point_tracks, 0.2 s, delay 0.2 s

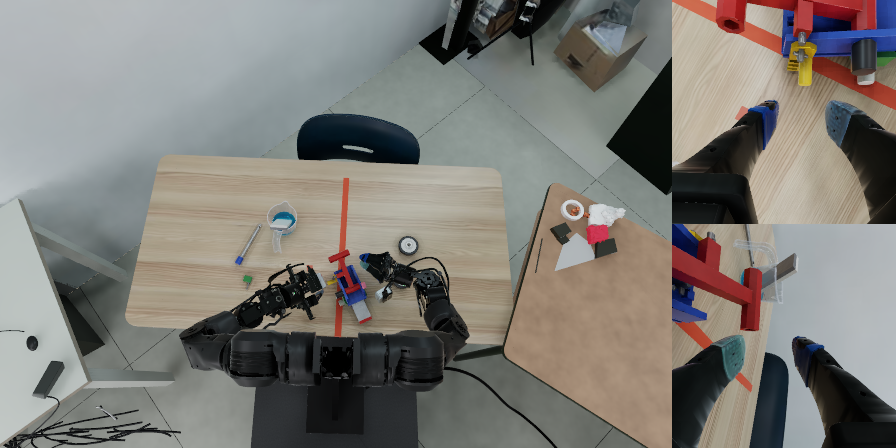R 80 107 1238, -92 -31 25, -8 -48 -88, 34. L -55 181 1255, 57 -12 82, 42 89 -16, 34. Camera 1324, -1 -35 -94
0: (402.9, 274.6, 1.208)
1: (363.6, 264.4, 1.261)
2: (363.2, 257.0, 1.214)
10: (290.7, 295.8, 1.157)
11: (321.0, 293.8, 1.251)
12: (313.5, 277.1, 1.260)

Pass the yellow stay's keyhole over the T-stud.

0: (402.8, 274.7, 1.208)
1: (363.5, 264.4, 1.261)
2: (363.1, 257.0, 1.214)
10: (304.0, 293.9, 1.141)
11: (326.5, 293.7, 1.248)
12: (319.3, 276.8, 1.254)
